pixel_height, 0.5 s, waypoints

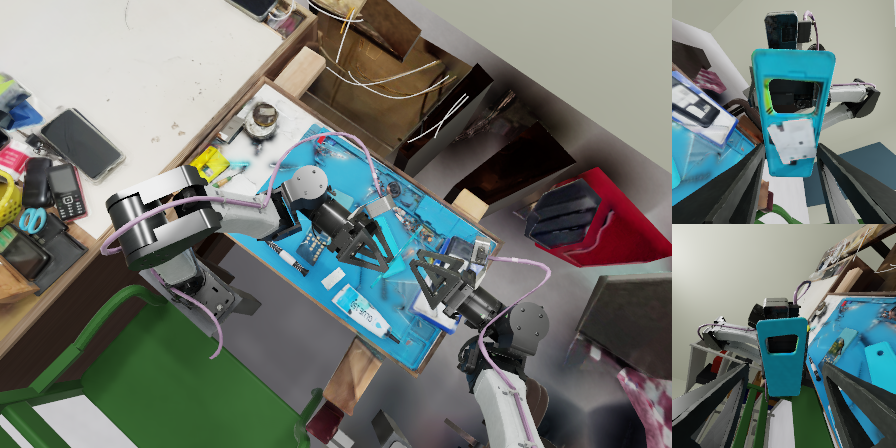R 145 743 119, -77 2 64, 32 88 36, 74. L 86 761 121, 76 2 -65, -31 -86 -39, 52. Camera 963, 0 97 24, 100 0 0

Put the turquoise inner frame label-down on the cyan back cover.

R410252220494501502499 L384261202500500500497
